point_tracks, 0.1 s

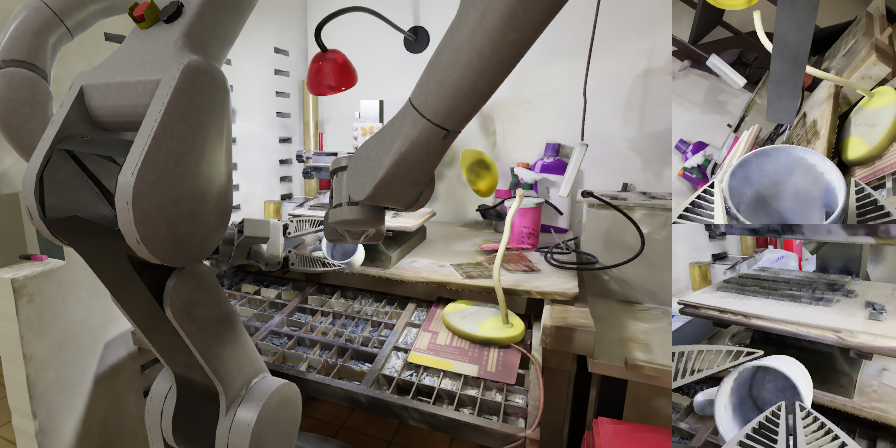R 34 23 866, 2 19 98, 100 0 -2, 3. L 0 45 917, 97 4 24, 5 94 -34, 83. Camera 320, -1 -98 -21
0: (354.1, 224.1, 0.748)
1: (347.2, 235.6, 0.866)
2: (358.8, 235.6, 0.865)
10: (279.0, 243.8, 0.888)
11: (337.4, 269.1, 0.900)
12: (334.9, 222.4, 0.935)

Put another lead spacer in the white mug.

0: (338.4, 236.2, 0.768)
1: (335.5, 246.9, 0.885)
2: (345.3, 246.9, 0.884)
10: (279.0, 243.8, 0.888)
11: (336.9, 259.6, 0.907)
12: (335.3, 231.2, 0.928)
